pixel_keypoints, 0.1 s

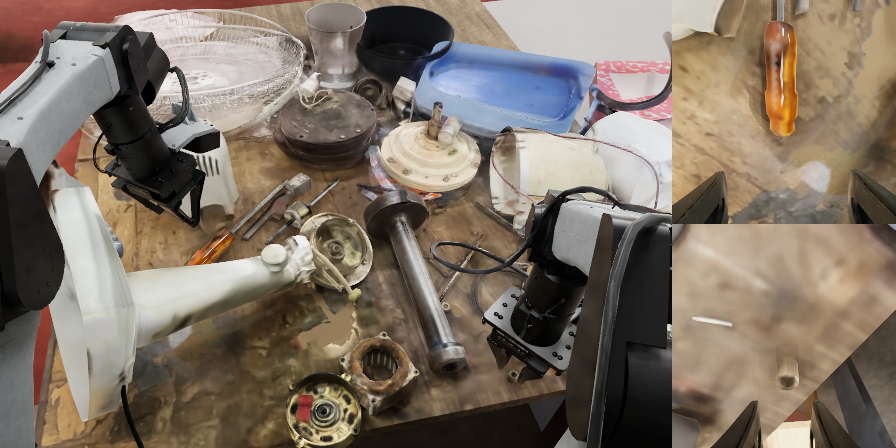R 223 178 702, -5 71 70, 72 51 -47, 26. L -216 -19 759, 16 65 75, 85 30 -44, 60. Camera 681, 0 -67 -74

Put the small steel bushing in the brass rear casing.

R708625495664690502699726500 L303379500363494499319466501
